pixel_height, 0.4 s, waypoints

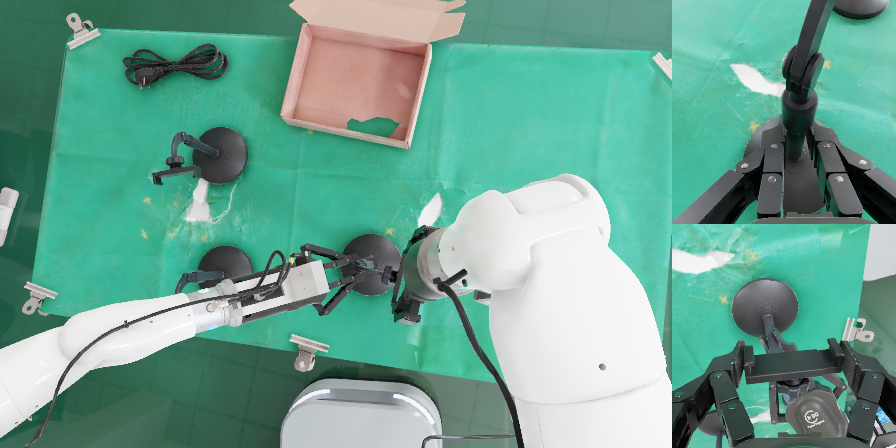R -37 767 -31, -25 96 -12, -23 -17 -96, 75. L -103 868 -10, 77 60 22, 27 0 -96, 16. Camera 969, -18 98 7, 98 18 0

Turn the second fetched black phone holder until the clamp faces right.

R404284201499478500481 L367276100500500500497
